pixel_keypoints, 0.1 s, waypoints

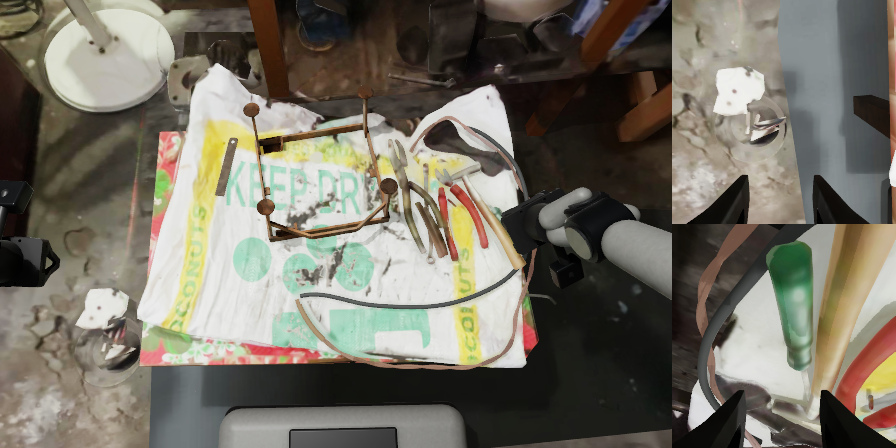R 313 -11 820, -1 -9 100, -87 48 4, 34. L -445 59 729, 1 10 99, 100 4 -1, 29. Camera 833, 0 -37 -93

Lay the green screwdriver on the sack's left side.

R713499500696478500666503500 L153559499227562499192560500
